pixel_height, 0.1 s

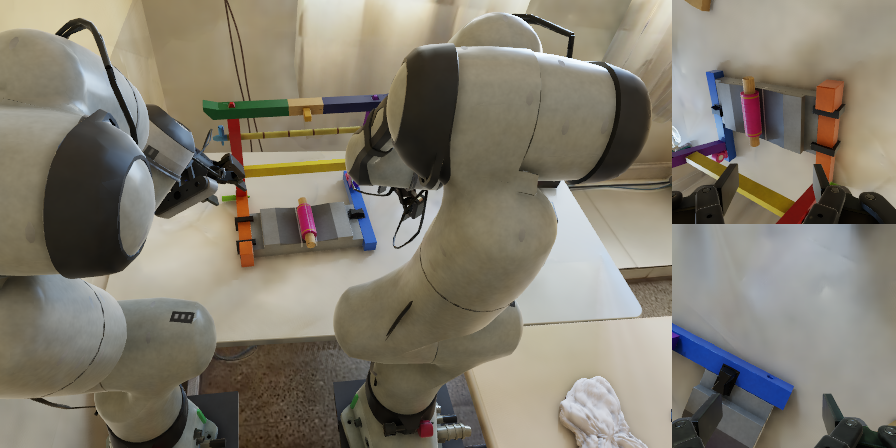R 185 775 771, 1 98 20, 59 16 -79, 83. L -173 705 711, 44 83 35, -84 51 -16, 66. Camera 922, 5 74 67, 100 -7 0

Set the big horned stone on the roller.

R398203152503510506499 L229193216500500500501
